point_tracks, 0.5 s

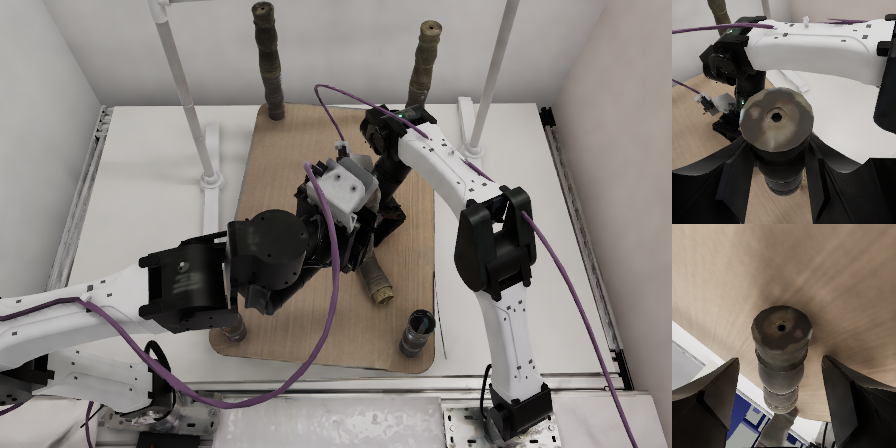R 45 27 940, -46 66 59, 77 -2 64, 67. L 35 -18 638, 64 -57 51, 76 58 -30, 37. Camera 961, 1 -50 -87
0: (393.8, 193.9, 0.870)
1: (342.2, 239.4, 0.913)
2: (376.5, 237.5, 0.968)
10: (299.5, 268.3, 0.576)
11: (380.7, 223.1, 0.629)
12: (346.2, 197.8, 0.646)

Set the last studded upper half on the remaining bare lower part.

0: (388.8, 196.5, 0.877)
1: (340.8, 245.6, 0.916)
2: (374.8, 243.2, 0.970)
10: (299.5, 268.3, 0.576)
11: (369.3, 214.7, 0.635)
12: (357.2, 205.8, 0.641)
